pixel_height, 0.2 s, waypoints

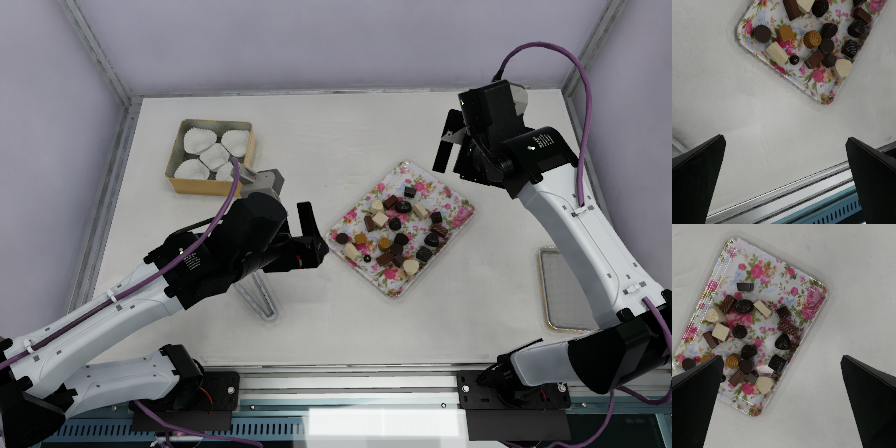R 215 690 498, 9 72 68, 96 11 -24, 87. L -78 741 369, 41 65 64, 90 -42 -15, 87. Camera 948, -2 87 49, 100 2 0

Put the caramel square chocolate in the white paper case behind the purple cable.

L305247200502509504461
